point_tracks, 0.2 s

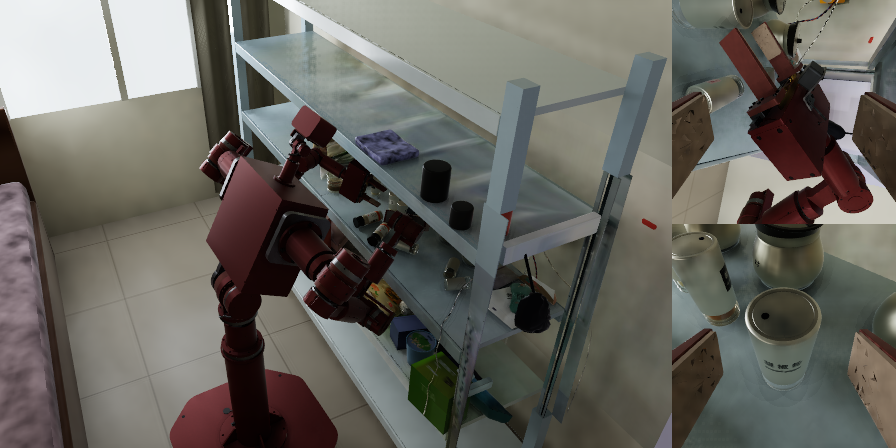R 273 -11 2074, 33 1 94, 92 22 -32, 57. L 152 -97 2067, 80 53 -26, 26 -71 -65, 63. Base. Camera 1245, 0 -83 -56
0: (406.4, 220.4, 1.961)
1: (403.3, 218.5, 2.086)
2: (424.5, 223.3, 2.061)
10: (351.6, 178.6, 2.099)
11: (383.1, 187.4, 2.040)
12: (375.8, 205.0, 2.094)
base: (0.000, 0.000, 0.000)

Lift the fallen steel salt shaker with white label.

0: (408.0, 223.0, 1.923)
1: (404.8, 220.5, 2.050)
2: (428.0, 226.3, 2.021)
10: (360.4, 185.7, 2.086)
11: (390.0, 194.1, 2.012)
12: (385.9, 211.0, 2.071)
base: (0.000, 0.000, -0.001)
